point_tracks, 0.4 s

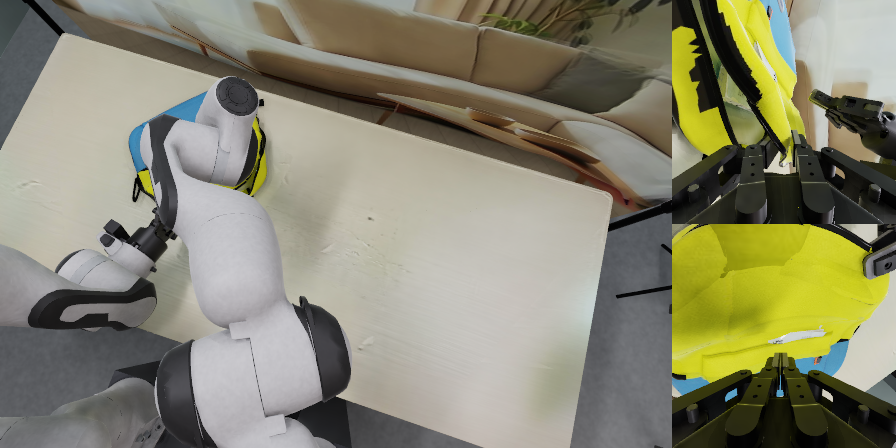R -306 -190 944, -45 6 89, -80 41 -43, 1. L -353 -52 941, 47 -75 46, 14 -45 -88, 14. Camera 1003, 0 -24 -97
0: (214.9, 129.9, 0.837)
1: (210.1, 142.0, 0.949)
2: (201.6, 144.9, 0.940)
10: (150.6, 241.5, 0.886)
11: (184.2, 198.3, 0.926)
12: (187.0, 205.6, 0.957)

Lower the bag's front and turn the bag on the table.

0: (214.6, 129.9, 0.837)
1: (209.4, 141.5, 0.948)
2: (201.4, 144.4, 0.940)
10: (150.0, 243.8, 0.894)
11: (183.9, 202.7, 0.943)
12: (185.4, 207.0, 0.961)
